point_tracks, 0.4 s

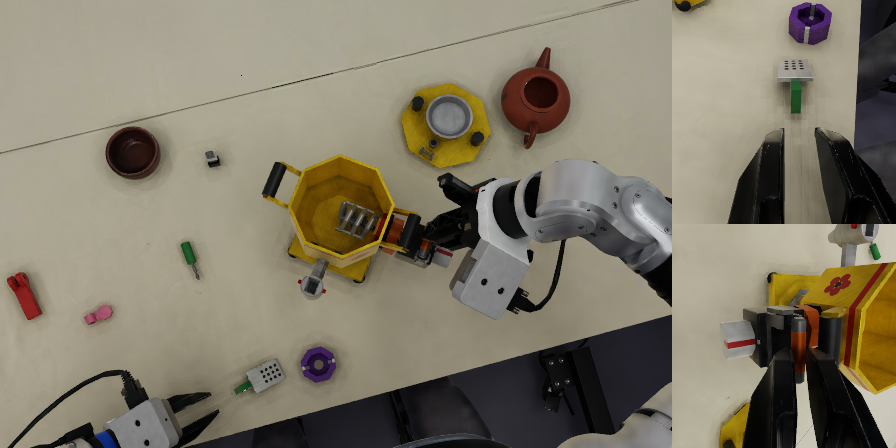R 98 13 703, -55 23 80, -80 -41 -43, 7. L -143 200 772, 74 -28 61, 47 86 -19, 17. Camera 833, 0 -21 -98
0: (527.2, 206.9, 0.606)
1: (444.6, 242.1, 0.709)
2: (424.3, 231.0, 0.697)
10: (101.9, 459.7, 0.698)
11: (212.9, 422.4, 0.768)
12: (198.1, 391.8, 0.775)

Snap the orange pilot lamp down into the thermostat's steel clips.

0: (526.9, 209.7, 0.614)
1: (442.6, 242.8, 0.715)
2: (427.9, 234.8, 0.706)
10: (102.0, 459.9, 0.698)
11: (212.8, 422.1, 0.769)
12: (198.2, 392.1, 0.775)
